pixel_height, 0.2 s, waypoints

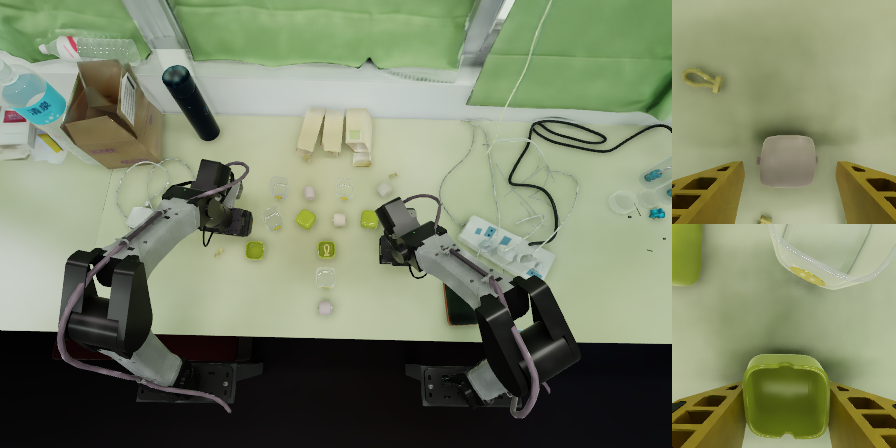R 142 881 226, 1 98 20, 100 -1 -1, 44. L -269 873 298, 2 98 17, 99 1 -12, 57. Camera 903, -1 95 32, 100 1 0

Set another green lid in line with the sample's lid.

R399252022500500500486 L233223018503500499499
